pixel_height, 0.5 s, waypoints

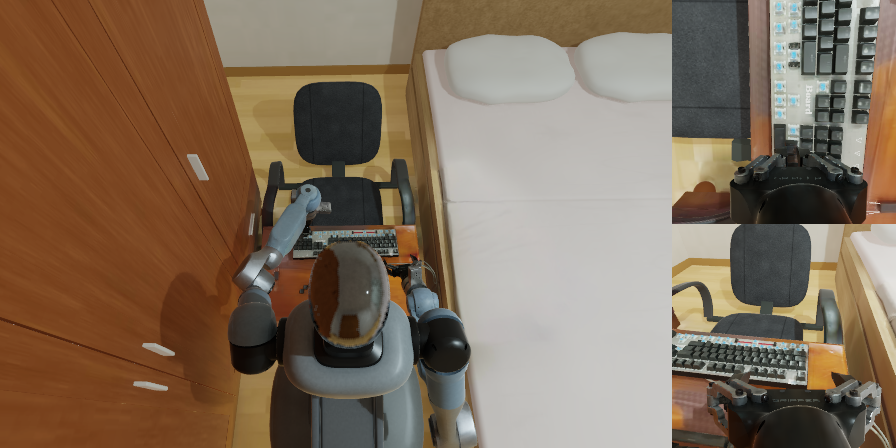R 215 1386 578, -14 60 79, 99 2 16, 104. L -149 1473 721, -11 99 1, 2 1 -100, 14. Camera 1526, -1 89 46, 100 1 0

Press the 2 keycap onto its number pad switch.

L306235044501500499496
